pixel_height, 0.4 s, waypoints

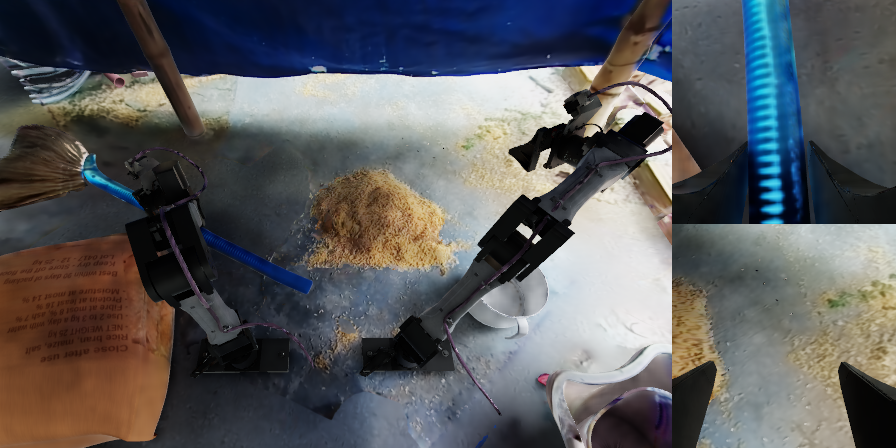R 455 588 590, -43 28 86, 90 1 44, 87. L -474 761 524, -81 40 42, 51 16 84, 39. Camera 867, 1 85 53, 100 -1 0

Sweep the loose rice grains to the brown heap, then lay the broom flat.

R529144279500500500500 L155208105501501499461
